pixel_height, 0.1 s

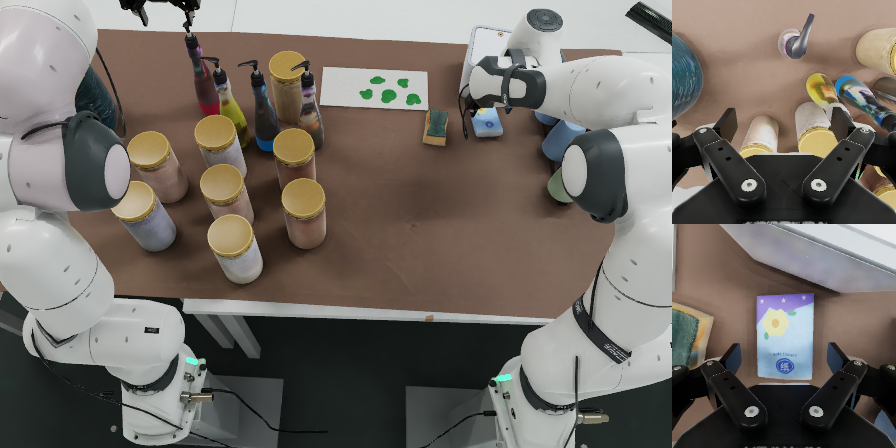R 392 1026 824, -2 99 15, 99 1 11, 88. L -340 747 827, -1 100 2, 100 1 1, 87. Camera 1077, 0 90 44, 100 0 0

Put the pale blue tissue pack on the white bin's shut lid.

R487116033501499500499
